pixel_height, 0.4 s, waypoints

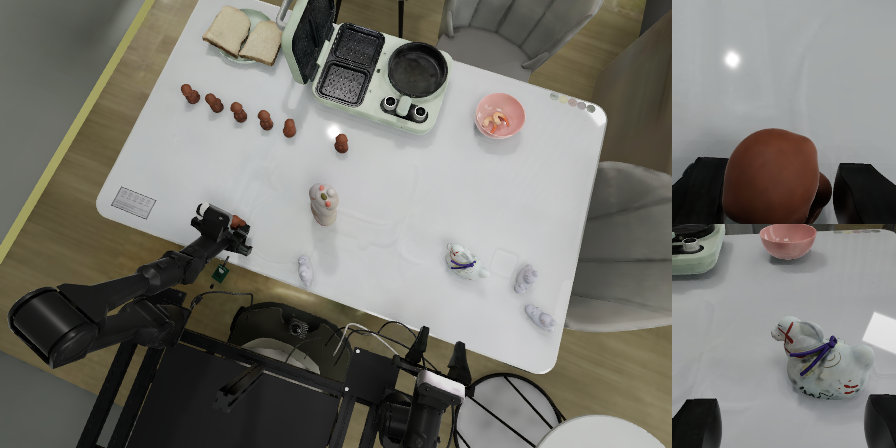R 209 746 -74, 34 31 89, 93 0 -36, 56. L -252 906 194, 30 76 58, 88 0 -47, 38. Camera 944, 0 98 21, 100 0 0

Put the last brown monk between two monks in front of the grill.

R441341198500500500501 L260182126497503486462
